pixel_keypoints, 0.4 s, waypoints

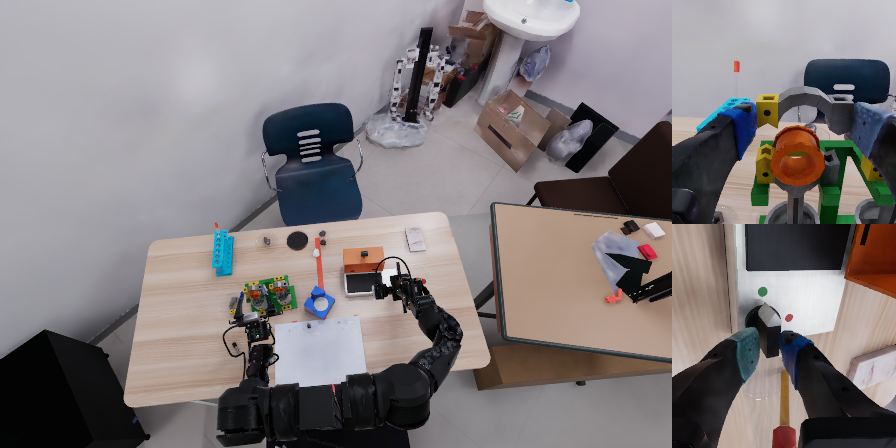R 206 217 1253, -10 10 99, -14 -99 9, 13. L -264 213 1132, -19 -94 27, 98 -17 9, 58. Camera 1251, -2 -50 -87

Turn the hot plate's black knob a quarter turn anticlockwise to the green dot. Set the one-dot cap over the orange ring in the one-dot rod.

R568596500560596501558588500 L423657511424599508411602511
